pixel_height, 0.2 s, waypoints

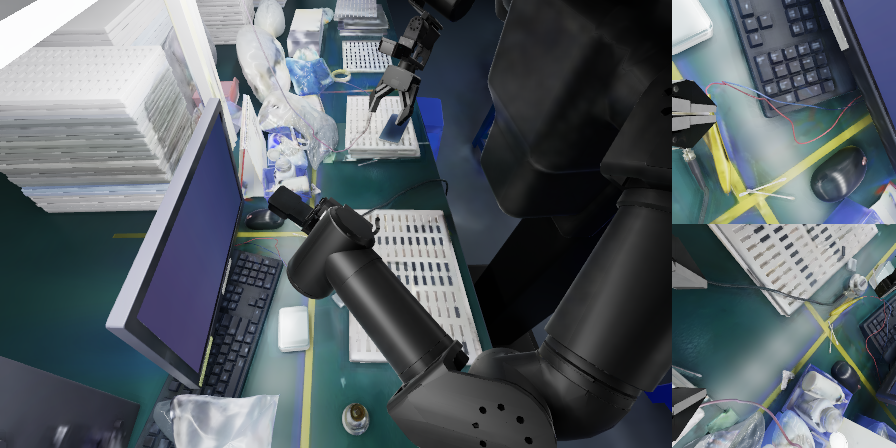R 128 478 743, -37 85 -38, -72 0 69, 81. L -68 593 367, -36 91 20, 48 0 87, 3. Camera 681, 0 78 62, 100 1 0

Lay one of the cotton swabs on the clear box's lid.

R385118203500500500501 L303273086500511500497
